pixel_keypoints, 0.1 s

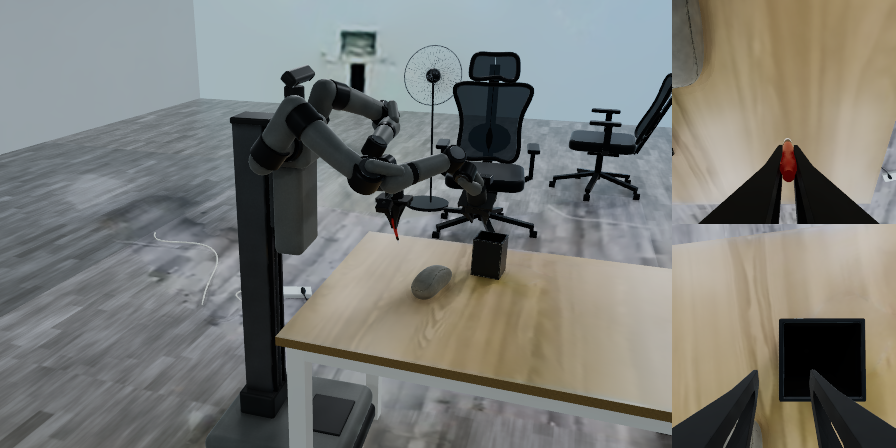R 434 -12 1950, 21 68 70, 89 16 -43, 38. L 180 2 1977, 3 94 35, -91 -12 40, 8. Base. Camera 830, 0 -94 -34

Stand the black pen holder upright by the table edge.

R639453500631493501652497499 L558446500555500499560502501 B500500500
